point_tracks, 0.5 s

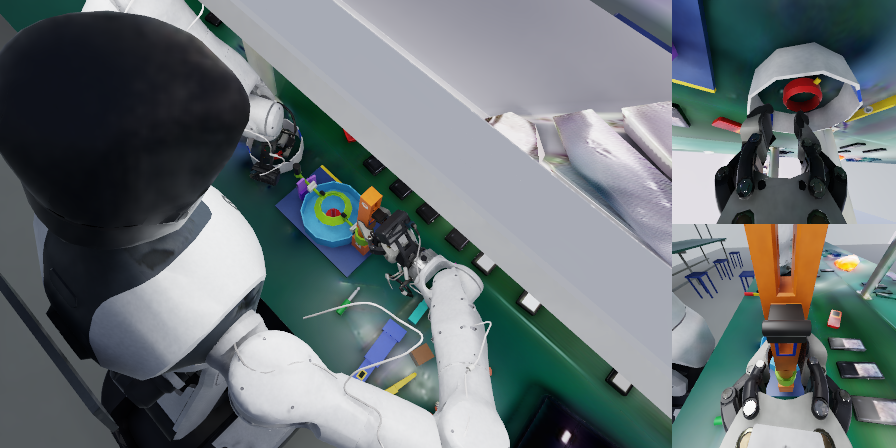R 68 -14 993, -69 -62 38, 72 -65 24, 35. L -149 -213 1220, 8 10 99, -95 -29 11, 27. Camera 1131, 0 -35 -94
0: (407.6, 253.1, 0.947)
1: (357.9, 225.9, 0.986)
2: (375.6, 209.7, 0.999)
10: (270.5, 131.4, 1.101)
11: (272.5, 142.4, 1.223)
12: (288.9, 147.2, 1.217)

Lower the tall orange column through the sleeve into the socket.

0: (407.1, 253.8, 0.950)
1: (363.2, 221.5, 0.993)
2: (369.6, 215.6, 0.998)
10: (270.6, 131.4, 1.101)
11: (272.7, 142.4, 1.222)
12: (288.8, 147.2, 1.217)
